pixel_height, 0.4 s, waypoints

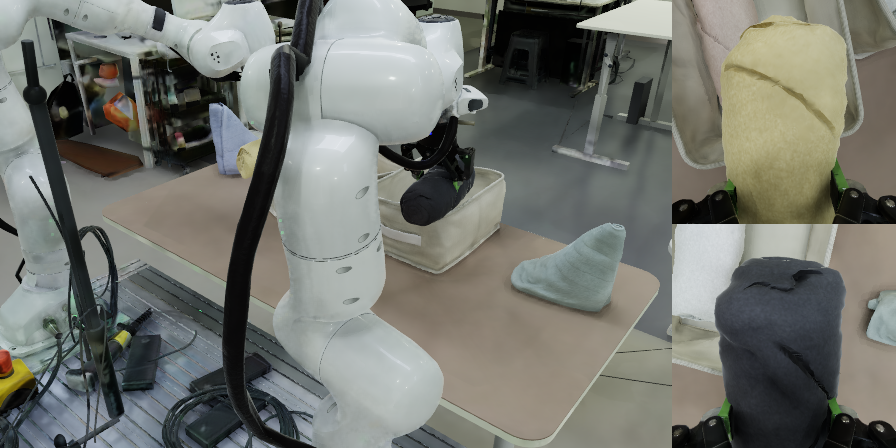R 200 541 1152, 11 98 15, 88 -3 -47, 69. L -108 541 1351, 24 97 7, 38 -3 -92, 69. Camera 732, 0 47 88, 100 0 0

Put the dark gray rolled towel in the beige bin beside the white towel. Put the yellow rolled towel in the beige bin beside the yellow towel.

R441155206503529495460 L340134206499474494460
